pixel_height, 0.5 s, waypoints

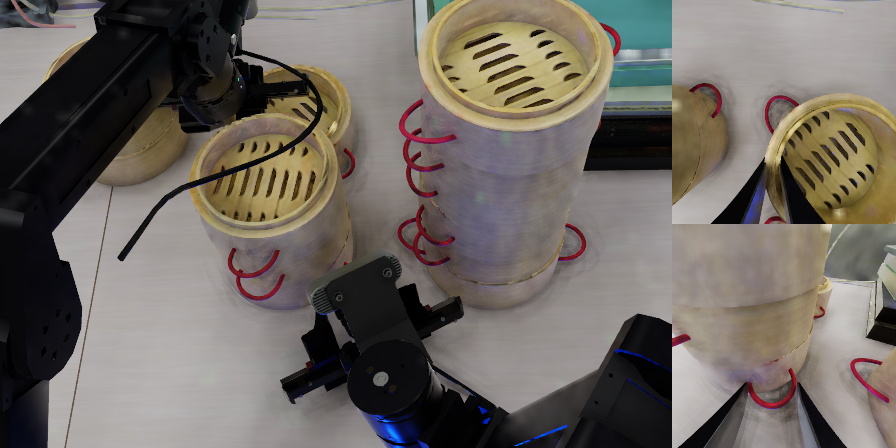R -60 702 338, -40 29 87, 91 -1 42, 41. L -170 674 533, -2 92 39, 100 1 3, 13. Camera 725, -8 86 51, 100 9 0

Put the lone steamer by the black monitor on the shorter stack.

R342294024500500500491 L229091065502492499487
